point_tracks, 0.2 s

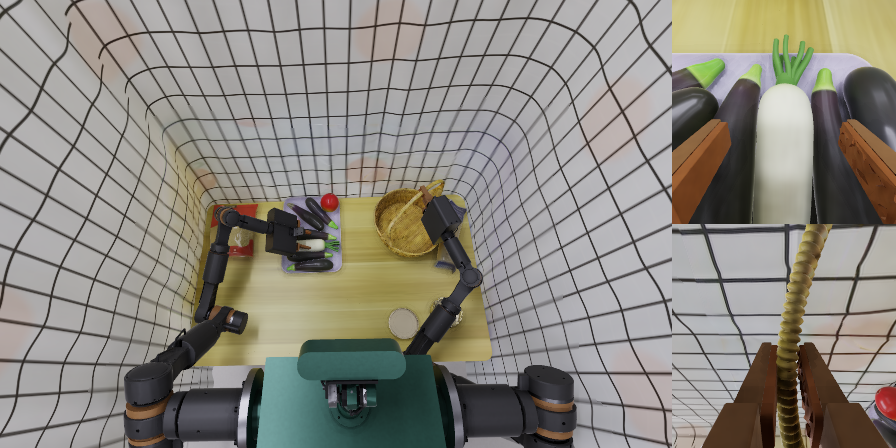R 258 -98 995, -35 -85 38, 0 41 91, 8. L -99 54 1156, 74 26 62, 3 91 -41, 49. Camera 1155, -1 -41 -91
0: (442.1, 225.7, 0.949)
1: (424.1, 188.7, 0.983)
2: (421.9, 193.4, 1.008)
10: (277.7, 231.4, 1.082)
11: (307.3, 249.2, 1.142)
12: (307.4, 230.6, 1.170)

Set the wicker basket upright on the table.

0: (443.1, 224.0, 0.939)
1: (424.6, 187.4, 0.976)
2: (423.0, 190.8, 0.994)
10: (277.6, 231.4, 1.082)
11: (307.2, 249.2, 1.142)
12: (307.4, 230.6, 1.170)
